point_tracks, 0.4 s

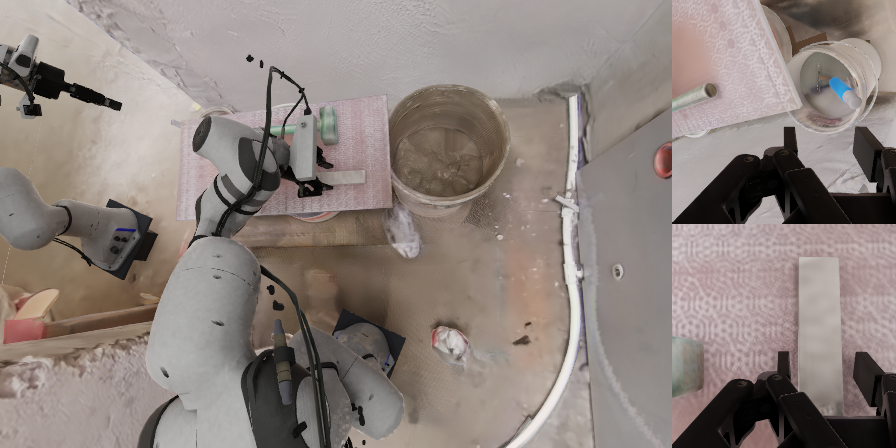R -19 -119 862, 64 12 76, -1 99 -15, 52. L -587 -315 910, 73 20 65, -60 -27 75, 48. Camera 1149, -20 -16 -97
0: (293.5, 164.9, 0.770)
1: (328.5, 163.0, 0.867)
2: (328.2, 190.8, 0.856)
10: (58.9, 84.9, 0.832)
11: (114.3, 105.9, 0.936)
12: (117.2, 106.0, 0.885)

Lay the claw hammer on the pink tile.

0: (271.1, 194.1, 0.739)
1: (310.4, 184.9, 0.831)
2: (312.5, 211.1, 0.824)
10: (59.1, 85.0, 0.832)
11: (114.4, 105.9, 0.936)
12: (117.3, 106.1, 0.885)
